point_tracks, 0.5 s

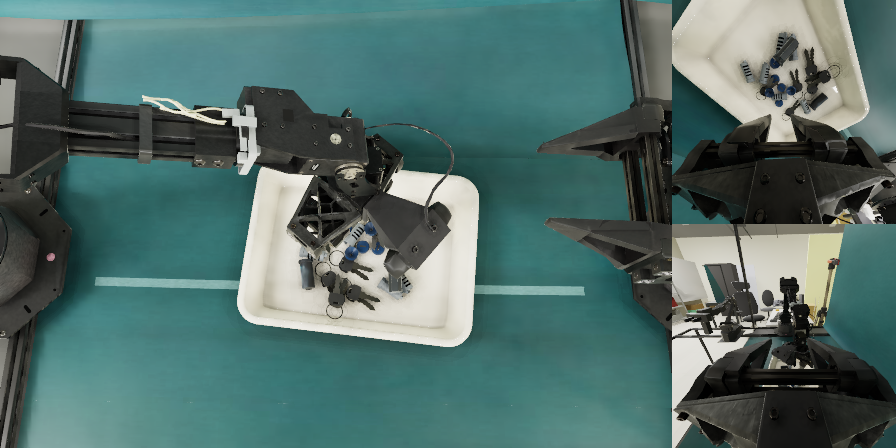R 191 -34 509, -100 -4 -3, 3 -95 30, 61. L 11 -12 761, 0 29 96, -67 71 -22, 34. Camera 797, -2 -29 -96
0: (703.1, 189.6, 0.512)
1: (567.5, 230.0, 0.496)
2: (559.1, 140.3, 0.521)
10: (346.9, 180.2, 0.646)
11: (330.6, 230.0, 0.755)
12: (359.0, 199.9, 0.767)

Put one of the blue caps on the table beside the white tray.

0: (703.2, 189.6, 0.512)
1: (567.6, 230.0, 0.496)
2: (559.1, 140.2, 0.521)
10: (345.9, 193.9, 0.694)
11: (330.2, 237.8, 0.803)
12: (358.0, 211.2, 0.814)
